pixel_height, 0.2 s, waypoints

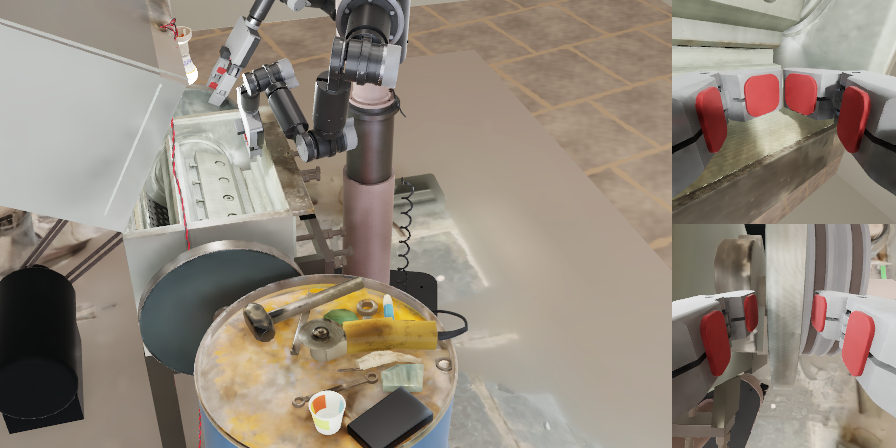R -395 1309 2364, -51 85 -14, -25 0 97, 62. L -257 1350 2146, -9 80 59, -24 -59 77, 0. Base. Head 24 60. Camera 1378, 0 61 79, 100 0 0

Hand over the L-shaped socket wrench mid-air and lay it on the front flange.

R210095072501500498499 L251143028 B500500501
